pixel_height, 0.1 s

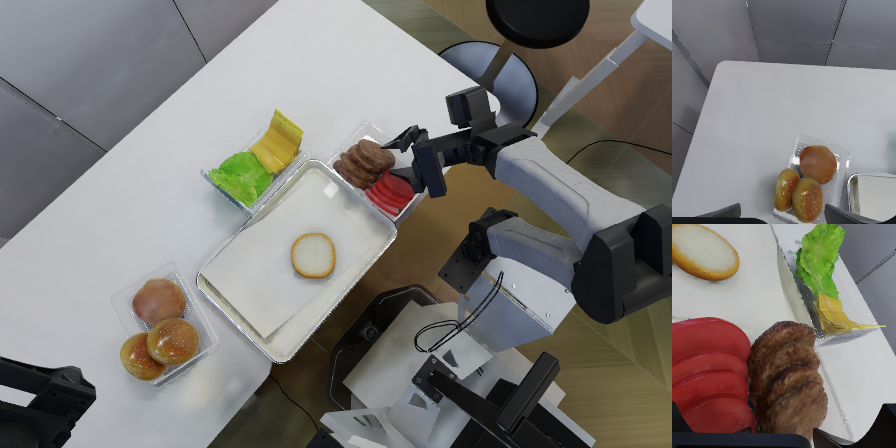R 114 707 310, -86 51 -3, -36 -56 75, 54. L -338 469 -103, -57 69 45, 61 0 79, 74. Camera 765, 0 97 23, 100 0 0

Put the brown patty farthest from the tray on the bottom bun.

R388158053498504498502 L051401297
